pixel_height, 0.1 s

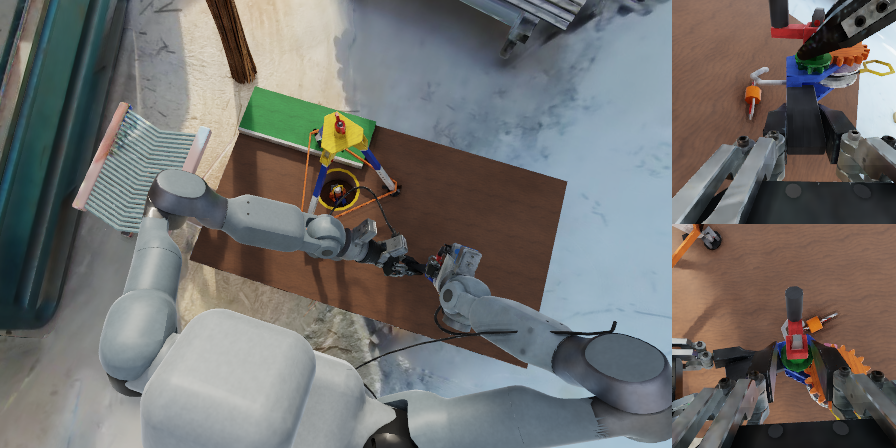R 264 1246 197, 1 92 38, 95 11 -30, 31. L 222 1282 189, 83 52 -19, 5 -41 -91, 24. Camera 1541, 0 97 24, 100 0 0

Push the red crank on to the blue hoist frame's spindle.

R437264295500500500501 L418269257500500500476
